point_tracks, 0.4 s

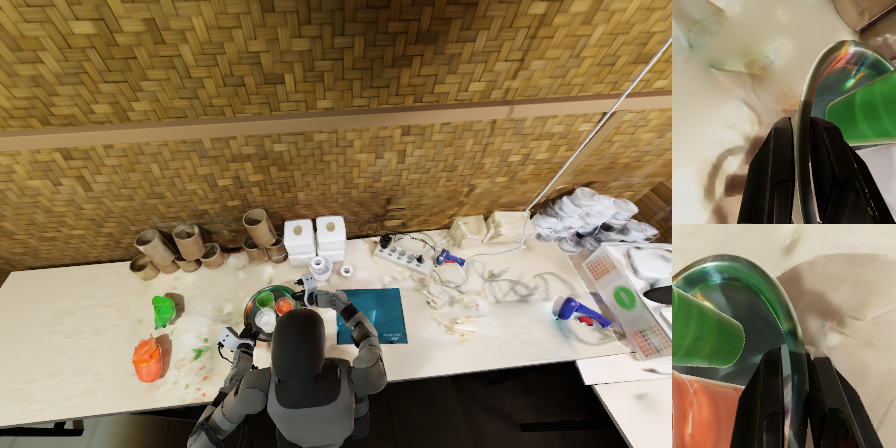R -163 280 1068, -74 8 67, 67 -2 74, 10. L -319 372 991, -20 -34 92, 63 -76 -14, 9. Camera 1088, -1 -62 -79
0: (315.4, 298.8, 0.988)
1: (291.2, 296.5, 1.057)
2: (297.2, 294.8, 1.079)
10: (244.3, 351.9, 0.881)
11: (250.4, 323.6, 0.989)
12: (245.7, 329.3, 0.993)

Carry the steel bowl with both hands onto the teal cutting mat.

0: (321.1, 298.3, 0.968)
1: (297.2, 294.0, 1.042)
2: (301.2, 293.1, 1.057)
10: (247.2, 348.8, 0.870)
11: (253.9, 320.8, 0.979)
12: (250.6, 324.5, 0.982)
